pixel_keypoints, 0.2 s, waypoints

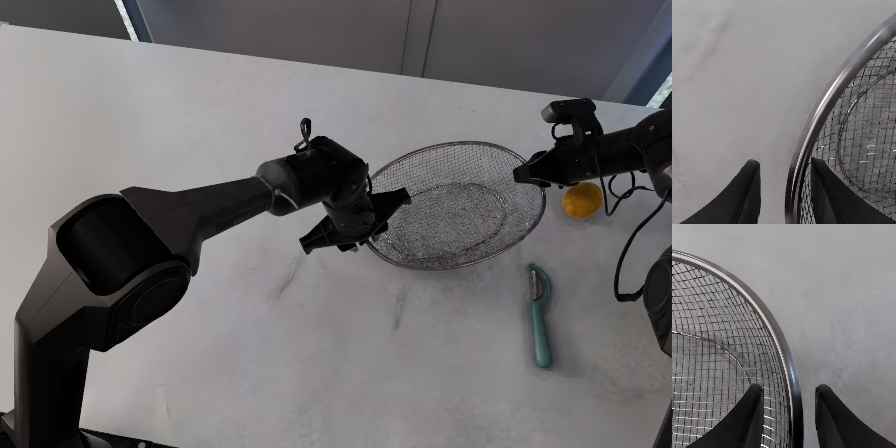R 313 -84 828, -43 8 90, 88 -18 44, 28. L 40 22 774, 19 38 90, 90 -44 0, 28. Camera 732, 0 -50 -86

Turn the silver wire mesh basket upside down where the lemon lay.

R755401500687423509696420494 L513471501533514500522522501
